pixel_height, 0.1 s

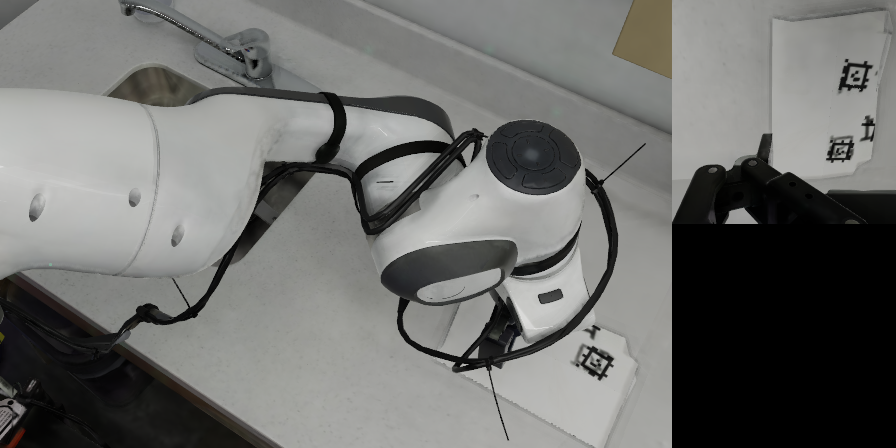R 204 780 392, 17 98 10, 50 -17 85, 88. Camera 926, 0 83 55, 100 0 0

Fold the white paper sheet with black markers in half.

R516320146501499499499
